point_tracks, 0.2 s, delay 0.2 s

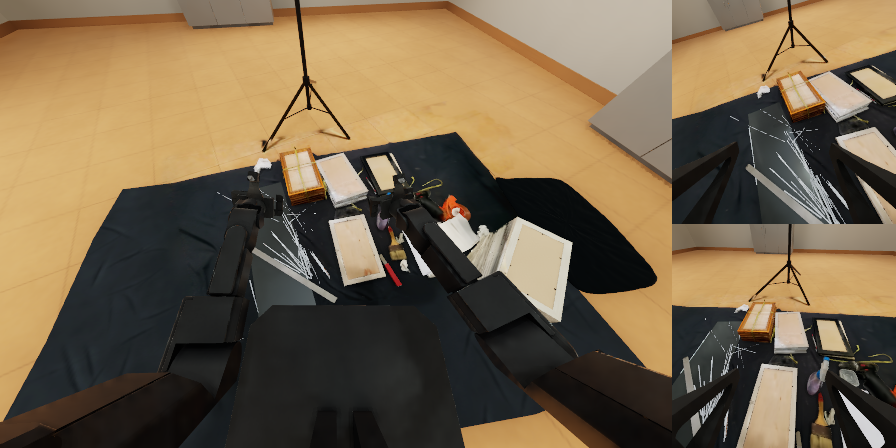R 158 -98 640, -30 -52 80, 94 -28 18, 99. L -244 -93 633, -8 -49 87, 99 9 14, 99. Base. Camera 945, 0 -50 -86
0: (403.2, 211.7, 0.544)
1: (366.4, 199.5, 0.629)
2: (398.0, 190.8, 0.650)
10: (252.5, 211.6, 0.528)
11: (281.7, 198.3, 0.641)
12: (244.9, 194.4, 0.625)
base: (0.000, 0.000, 0.000)

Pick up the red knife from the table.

0: (391.6, 224.3, 0.565)
1: (353.4, 215.7, 0.639)
2: (381.3, 203.9, 0.677)
